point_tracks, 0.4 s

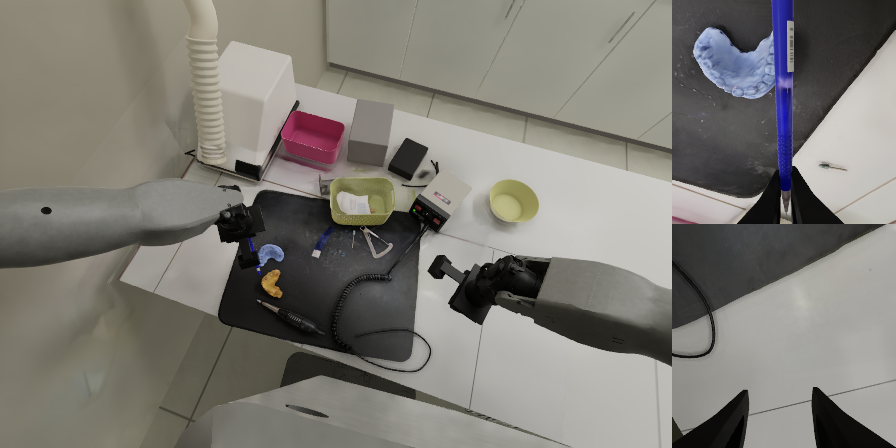R 272 168 735, -9 36 93, 58 -74 34, 40. L -224 20 842, -7 26 96, -95 27 -14, 6. Base. Head 14 66. Camera 878, 1 -41 -91
0: (486.7, 290.6, 0.623)
1: (452.6, 310.9, 0.725)
2: (464.9, 288.9, 0.745)
10: (237.2, 219.0, 0.727)
11: (242.6, 233.3, 0.841)
12: (252.8, 230.6, 0.844)
base: (0.000, 0.000, 0.000)
head: (0.248, 1.148)

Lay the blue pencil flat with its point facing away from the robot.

0: (486.8, 290.7, 0.623)
1: (452.7, 311.0, 0.725)
2: (465.1, 288.9, 0.745)
10: (215.0, 202.5, 0.737)
11: (226.6, 220.6, 0.851)
12: (234.5, 219.6, 0.852)
